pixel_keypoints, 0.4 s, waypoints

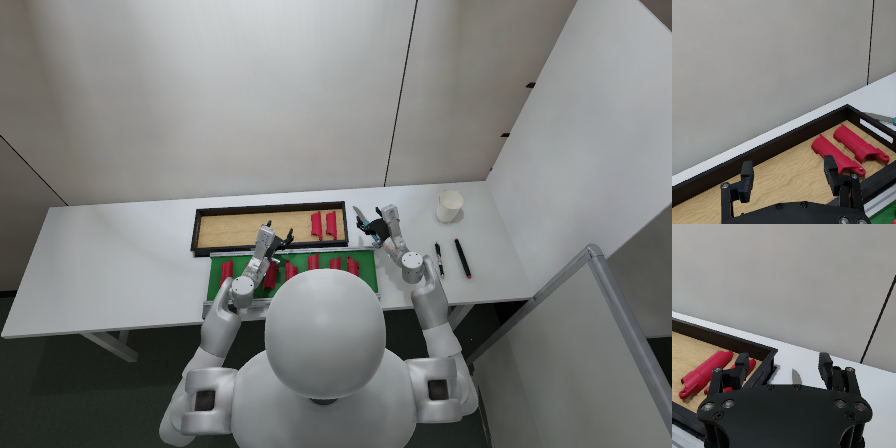R 110 -26 1314, -44 -61 66, 89 -40 21, 66. L -181 17 1265, 30 -68 66, 93 35 -7, 67. Camera 1237, 1 -55 -84

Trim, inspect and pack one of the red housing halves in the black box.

R557482507529479525546465528 L401568449426543477402538476
